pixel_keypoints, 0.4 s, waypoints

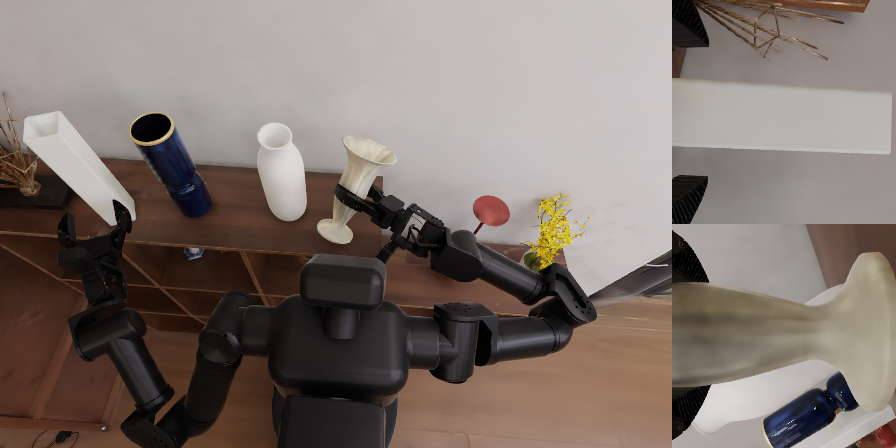R 23 -101 959, -79 -54 28, -50 31 -81, 77. L -612 -51 942, -33 -89 31, 95 -30 14, 105. Camera 1358, 1 -49 -87

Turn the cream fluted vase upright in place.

R549480514517434486503454541 L264534498284459500232480500
